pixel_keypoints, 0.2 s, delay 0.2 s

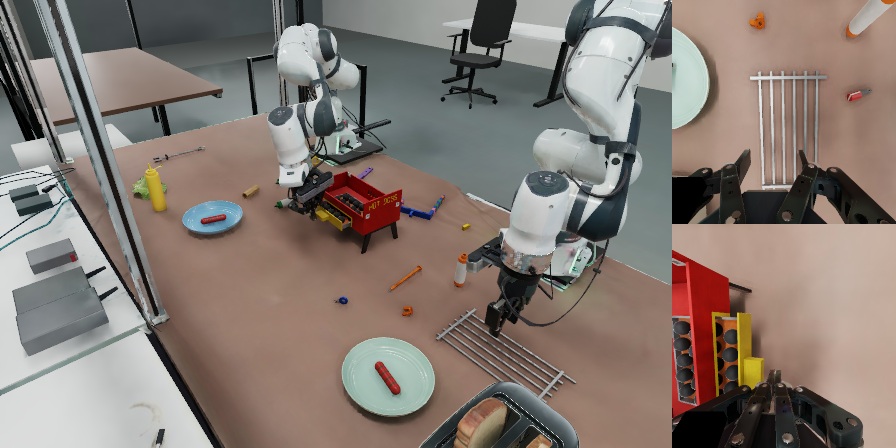R -75 -25 1323, 19 73 66, -78 52 -35, 1. L 364 220 922, 0 84 55, 77 -35 54, 60. Camera 806, 0 -84 -55

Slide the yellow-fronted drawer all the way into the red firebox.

R469443502480487501477489503 L680589500676640498658664502
